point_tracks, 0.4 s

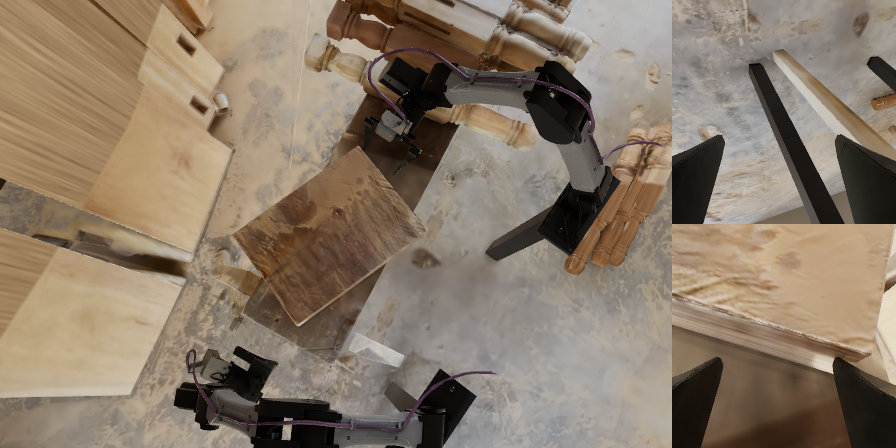R 103 -147 1226, -54 81 22, -81 -57 10, 87. L -176 379 1303, 19 -11 98, 44 -88 -19, 87. Camera 1239, 0 -21 -98
0: (410.2, 116.0, 1.199)
1: (399.5, 173.4, 1.220)
2: (361.6, 147.6, 1.231)
10: (247.2, 399.4, 1.186)
11: (273.6, 360.2, 1.293)
12: (255.5, 396.1, 1.313)

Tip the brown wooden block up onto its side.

0: (409.4, 133.3, 1.191)
1: (407.2, 191.8, 1.193)
2: (364.7, 171.5, 1.208)
10: (247.2, 399.3, 1.186)
11: (273.6, 360.2, 1.293)
12: (255.5, 396.1, 1.313)
